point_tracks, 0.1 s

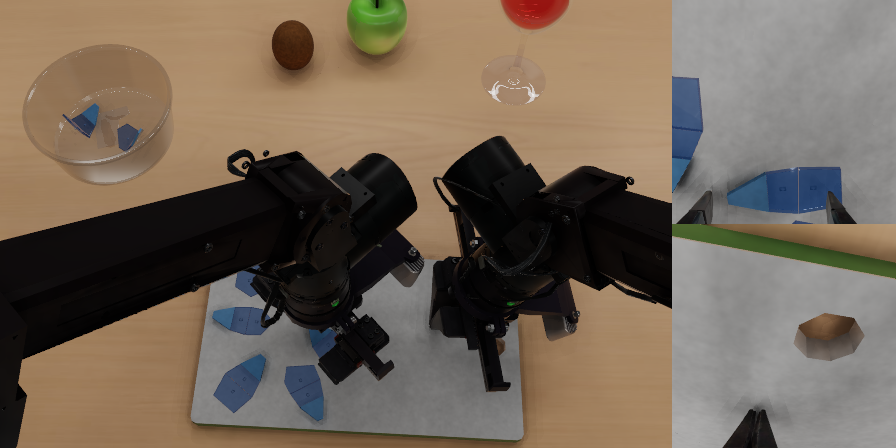R 100 95 740, -31 44 84, 9 89 -44, 0. L -13 106 734, 4 48 88, 63 67 -39, 55. Camera 722, -4 -48 -88
0: (499.8, 274.1, 0.639)
1: (437.1, 312.3, 0.744)
2: (440.3, 331.9, 0.735)
10: (313.4, 282.6, 0.629)
11: (347.2, 362.4, 0.720)
12: (298.1, 306.0, 0.749)

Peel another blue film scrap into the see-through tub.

0: (492.8, 279.5, 0.651)
1: (433.7, 316.5, 0.757)
2: (436.9, 335.9, 0.748)
10: (313.3, 285.7, 0.635)
11: (345.0, 366.0, 0.725)
12: (295.3, 309.3, 0.755)
